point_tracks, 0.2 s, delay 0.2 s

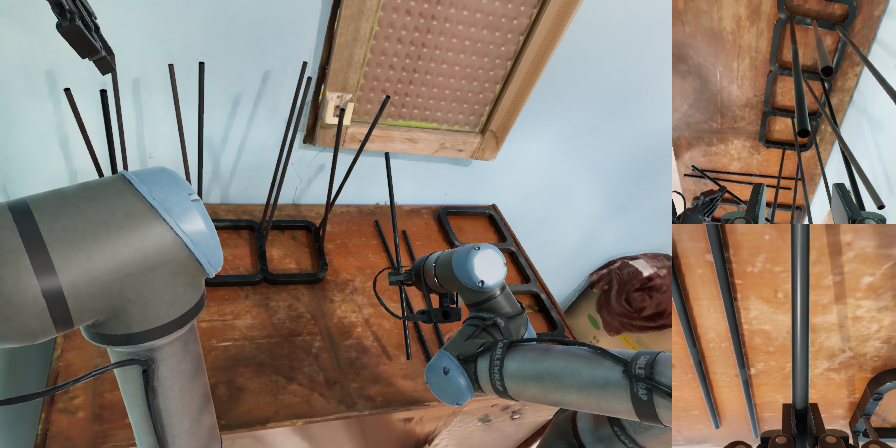R 144 123 1056, -29 20 93, -95 2 -30, 11. L -343 -246 722, 21 57 79, -35 -71 61, 46. Camera 920, 20 -69 -69
0: (428.3, 274.8, 0.944)
1: (408.6, 280.3, 1.060)
2: (395.7, 281.1, 1.051)
10: (50.1, -20.3, 0.627)
11: (103.4, 47.4, 0.742)
12: (106.1, 69.7, 0.702)

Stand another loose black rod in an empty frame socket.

0: (424.2, 268.8, 0.954)
1: (397.7, 270.5, 1.067)
2: (389.7, 270.9, 1.060)
10: (50.0, -20.3, 0.627)
11: (103.4, 47.4, 0.742)
12: (106.2, 69.7, 0.702)
